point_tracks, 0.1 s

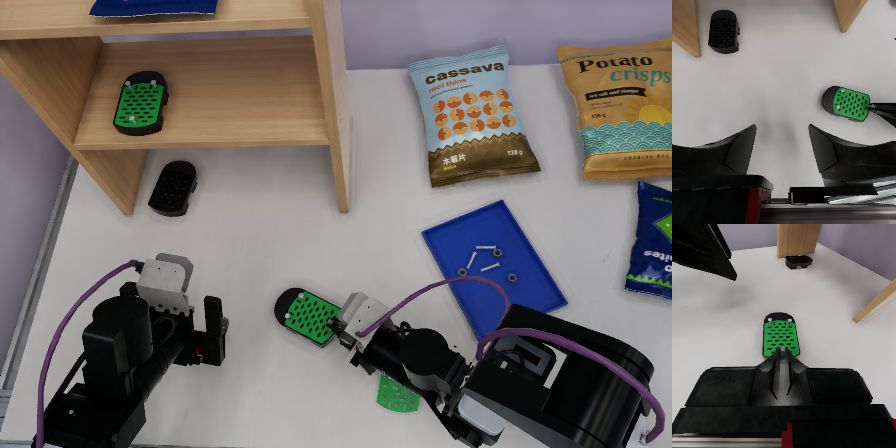R -2 149 839, -79 -39 47, 55 -79 27, 6. L -202 133 814, 22 -45 87, 98 15 -17, 82. Camera 852, -8 -46 -88
0: (403.0, 365.0, 0.783)
1: (329.5, 331.5, 0.836)
2: (339.3, 316.6, 0.843)
10: (155.0, 373.1, 0.710)
11: (229.3, 322.5, 0.805)
12: (163.4, 310.3, 0.822)

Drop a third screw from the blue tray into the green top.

0: (403.0, 365.0, 0.784)
1: (330.7, 329.8, 0.837)
2: (338.1, 318.4, 0.842)
10: (155.0, 373.0, 0.710)
11: (229.3, 322.4, 0.805)
12: (163.4, 310.3, 0.822)
